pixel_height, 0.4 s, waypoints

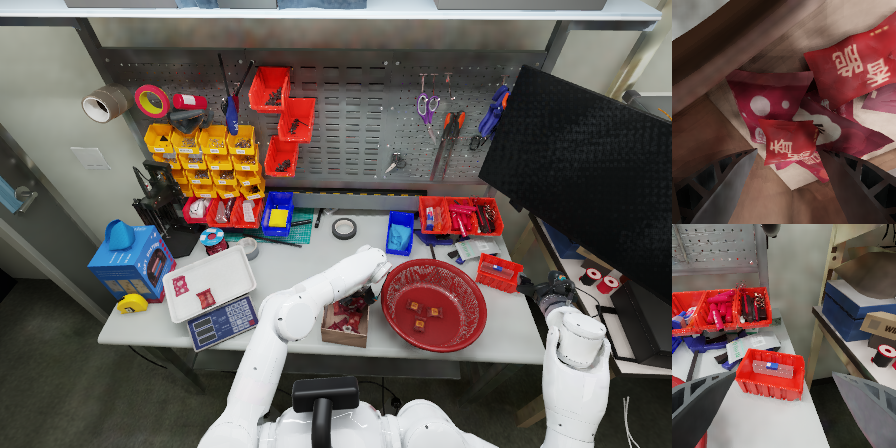R 589 860 558, 23 47 85, 97 0 -26, 77. L 26 1089 625, -21 96 19, -66 1 -75, 49. Camera 1120, -1 74 67, 100 2 0

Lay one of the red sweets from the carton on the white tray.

R537277260500500500500 L349298030500500500458
